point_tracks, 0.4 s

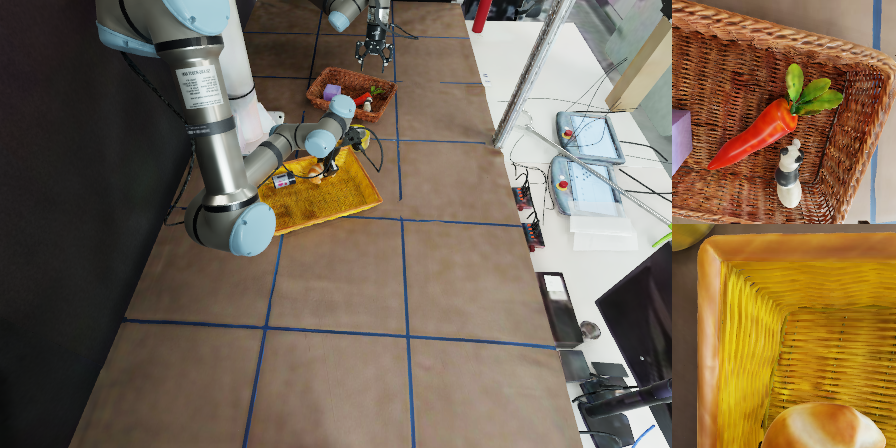R -50 -195 1309, -23 47 85, 42 84 -35, 48. L 143 -605 1439, -6 81 58, 98 15 -12, 79. Camera 1004, -1 -58 -82
0: (329.3, 148.1, 1.207)
1: (318.4, 162.2, 1.321)
2: (326.0, 177.2, 1.297)
10: (375.9, 37.2, 1.370)
11: (384.7, 72.2, 1.434)
12: (359.9, 69.7, 1.445)

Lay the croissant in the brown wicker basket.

0: (334.3, 123.4, 1.142)
1: (325.5, 143.6, 1.252)
2: (327.2, 150.2, 1.241)
10: (357.0, 39.3, 1.255)
11: (371.8, 73.8, 1.335)
12: (344.0, 77.9, 1.314)
